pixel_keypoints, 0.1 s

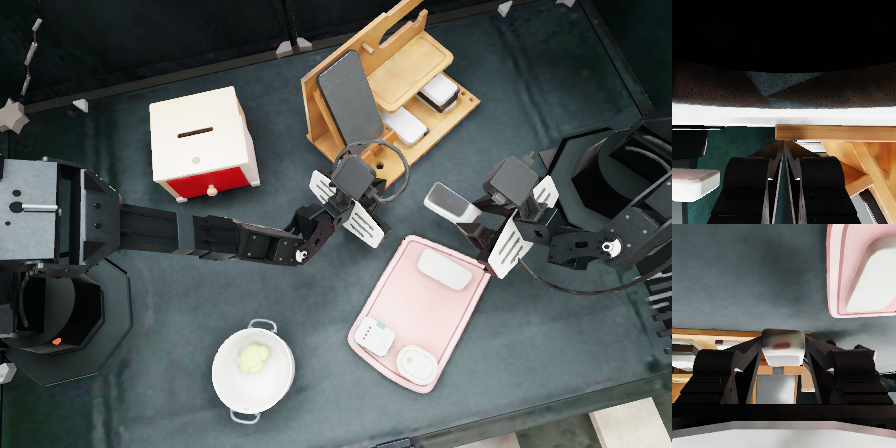R 202 -12 626, -53 -19 83, -62 75 -23, 36. L 77 -68 697, 68 -49 54, -70 -66 27, 0. Camera 665, -5 -32 -95

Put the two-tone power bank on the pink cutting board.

R704556486635507485619543488 L493498529534445534542455534
